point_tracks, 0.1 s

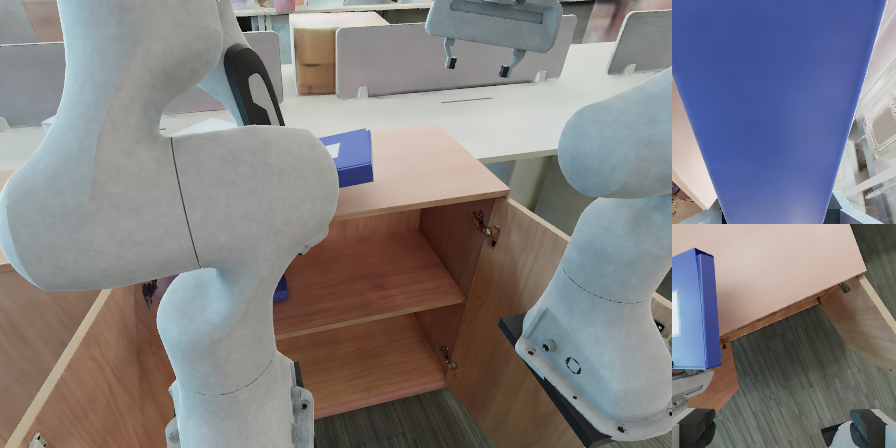R 239 -265 689, -13 84 52, 98 18 -5, 78. L -31 -87 820, 53 -54 65, -25 -84 -48, 35. Camera 941, 0 -80 -59
0: (503.0, -16.4, 0.627)
1: (449.5, 61.1, 0.692)
2: (507.7, 70.6, 0.687)
10: (283.6, 211.6, 0.741)
11: (316.8, 167.8, 0.806)
12: (324.4, 192.5, 0.833)

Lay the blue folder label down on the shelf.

0: (494.7, -28.2, 0.608)
1: (435.8, 48.7, 0.677)
2: (494.5, 65.0, 0.652)
10: (262.2, 175.9, 0.681)
11: (313.1, 142.7, 0.740)
12: (317.9, 153.0, 0.745)
